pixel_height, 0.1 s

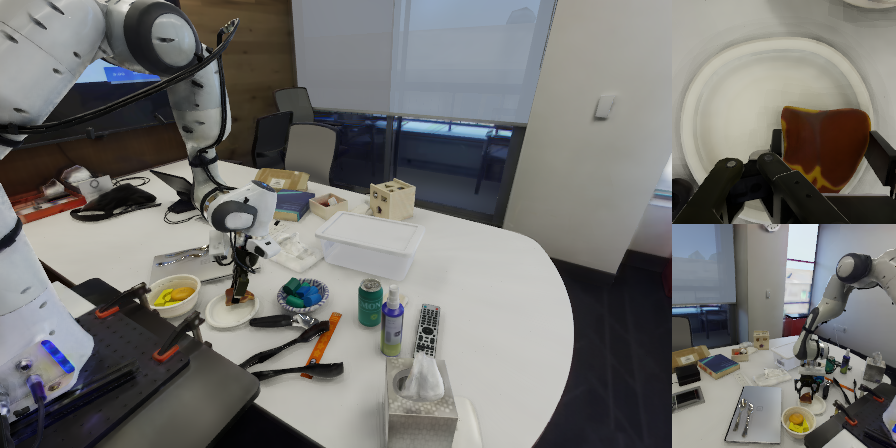R -313 616 756, -35 93 -12, -31 0 95, 64. Camera 649, -1 46 89, 100 2 0

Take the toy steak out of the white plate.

R230288062500500500460
